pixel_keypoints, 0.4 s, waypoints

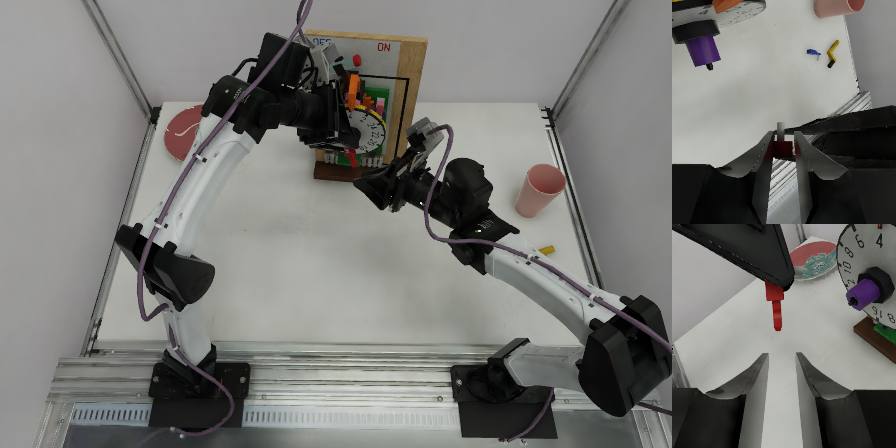R 55 -83 816, -80 -48 36, 59 -49 64, 25. L 20 -144 795, 68 -3 73, 73 3 -68, 18. Camera 962, -1 -50 -87

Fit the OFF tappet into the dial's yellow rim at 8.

R617500537566454581581449569 L444333499486313519477318500
